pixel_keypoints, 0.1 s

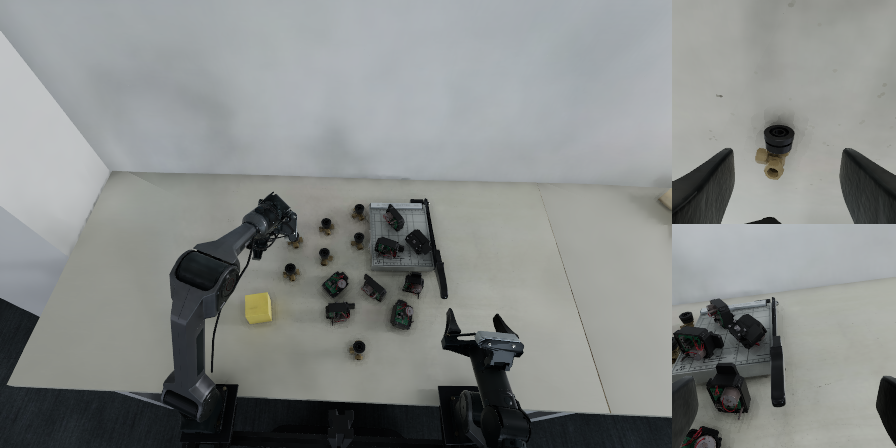R 303 207 803, 4 -65 76, 99 13 7, 99. L -229 35 1022, -41 31 86, -2 94 -35, 58. Camera 937, 0 -54 -84

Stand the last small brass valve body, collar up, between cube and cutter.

R652717500611635500663645500 L425496502409538496413494500
